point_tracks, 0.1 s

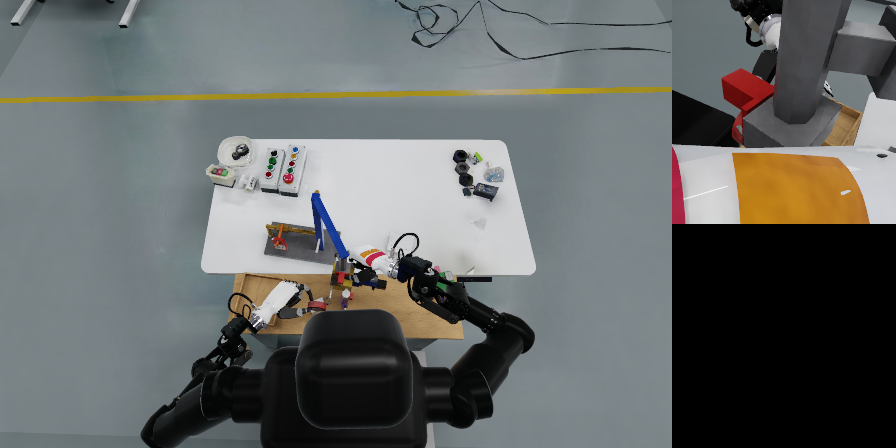R 20 143 1062, -82 52 23, -45 -84 30, 20, tips -70 114 181, -80 164 200, -69 120 144, -87 119 134, -108 124 126. L -74 242 1092, 94 30 18, 21 -89 41, 17, tips -1 144 169, 5 187 182, 17 144 132, 32 153 122, 53 161 116. Camera 1237, -1 -44 -90
0: (378.0, 252.3, 1.035)
1: (346.1, 279.1, 1.056)
2: (339.9, 267.1, 1.068)
3: (-0.070, 0.114, 0.181)
4: (-0.080, 0.164, 0.200)
5: (-0.069, 0.120, 0.144)
6: (-0.087, 0.119, 0.134)
7: (-0.108, 0.124, 0.126)
10: (272.5, 293.9, 1.071)
11: (312.7, 298.6, 1.100)
12: (309.8, 310.7, 1.085)
13: (-0.001, 0.144, 0.169)
14: (0.005, 0.187, 0.182)
15: (0.017, 0.144, 0.132)
16: (0.032, 0.153, 0.122)
17: (0.053, 0.161, 0.116)

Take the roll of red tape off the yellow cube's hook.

0: (378.0, 252.3, 1.035)
1: (344.8, 276.6, 1.059)
2: (341.2, 269.6, 1.066)
10: (273.9, 291.3, 1.076)
11: (312.8, 299.4, 1.105)
12: (311.2, 305.8, 1.097)
